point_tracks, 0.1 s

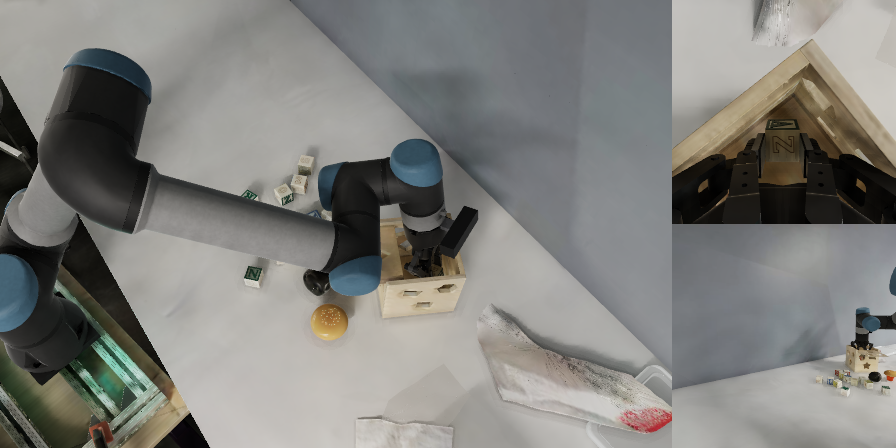R 180 81 1132, 20 62 76, -54 71 -45, 28. Camera 1089, 0 -53 -85
0: (425.7, 227.8, 1.042)
1: (437.3, 257.8, 1.143)
2: (425.3, 276.8, 1.122)

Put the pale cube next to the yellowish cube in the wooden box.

0: (423.3, 230.6, 1.055)
1: (434.5, 263.0, 1.152)
2: (425.8, 276.8, 1.136)
